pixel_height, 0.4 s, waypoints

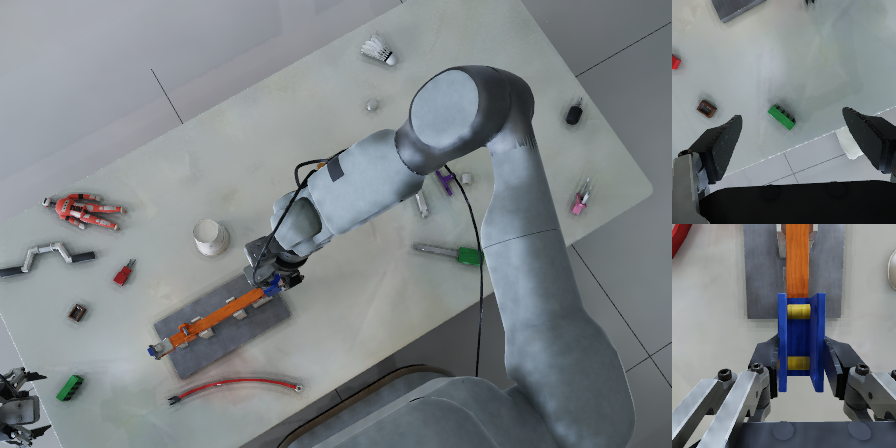R -116 1245 203, -20 97 -10, -50 -1 87, 33. L -518 1178 -31, 21 97 12, 18 8 -98, 80. Camera 1365, 0 97 24, 100 0 0

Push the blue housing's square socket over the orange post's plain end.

R274280119500500501467 L046402187500500500501
